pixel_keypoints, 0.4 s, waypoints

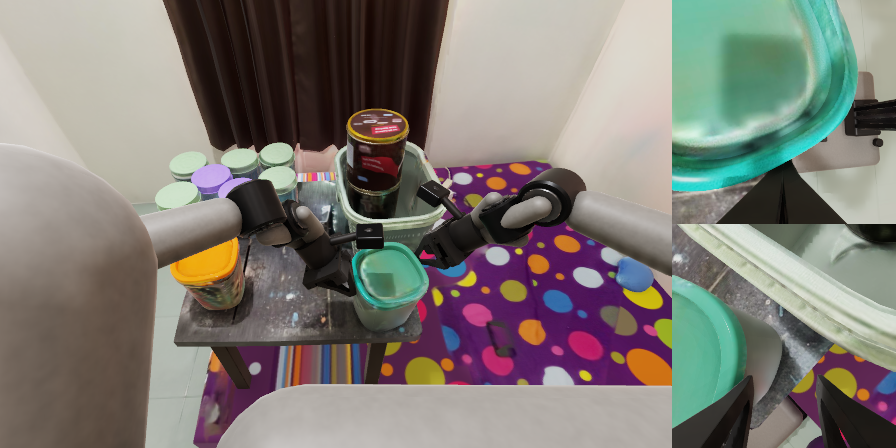R 167 56 632, -50 39 77, 70 -35 63, 40. L 25 118 585, 52 72 46, -6 56 -82, 0. Base. Camera 619, -1 -70 -72

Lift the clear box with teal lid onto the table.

R636516513578557513589543500 L475531502513607503513594503 B500500501
